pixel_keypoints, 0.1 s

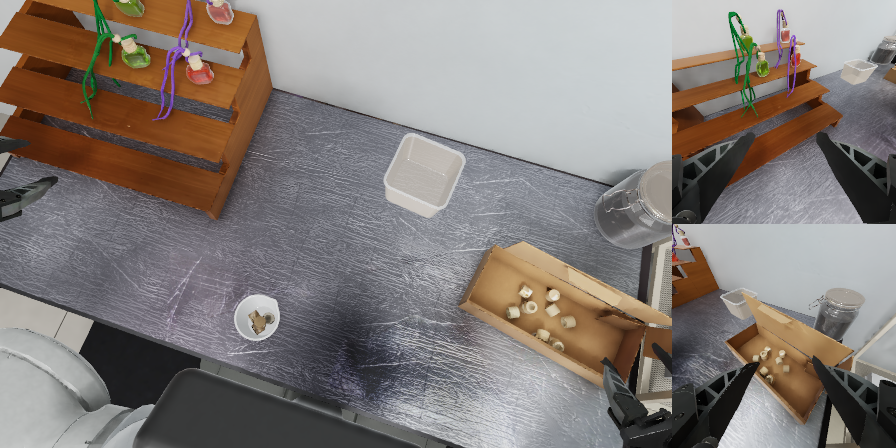R 400 180 631, -14 -58 80, 98 -19 4, 75. L -447 -94 697, 60 -37 71, 68 71 -20, 82. Camera 821, 0 -30 -95

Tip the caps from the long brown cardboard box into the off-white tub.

R853821517754715517811688519
